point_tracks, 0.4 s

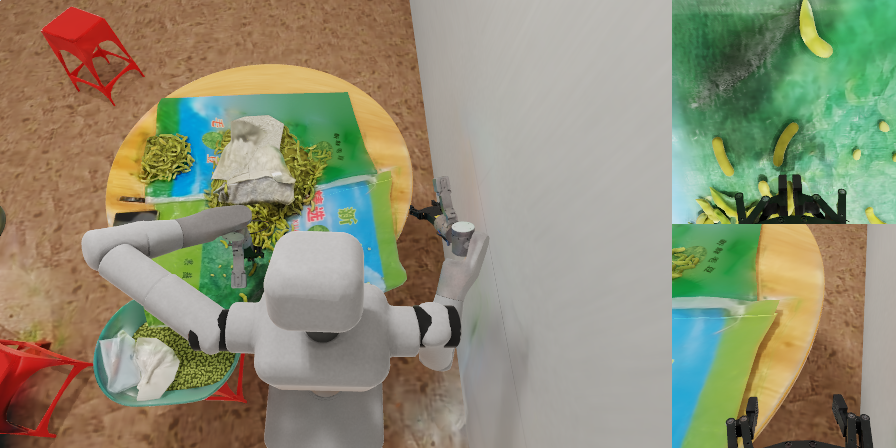R 294 -59 1254, -22 -41 89, 96 -23 14, 70. L -288 115 1266, -2 46 89, -100 5 -4, 5. Camera 1212, 2 -45 -89
0: (440.3, 220.6, 1.148)
1: (411.0, 209.3, 1.248)
2: (435.9, 203.4, 1.260)
10: (243.8, 243.4, 1.160)
11: (247.3, 258.1, 1.266)
12: (254.8, 257.7, 1.267)

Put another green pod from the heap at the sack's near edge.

10: (242.7, 243.8, 1.150)
11: (247.0, 258.5, 1.257)
12: (253.2, 258.2, 1.257)
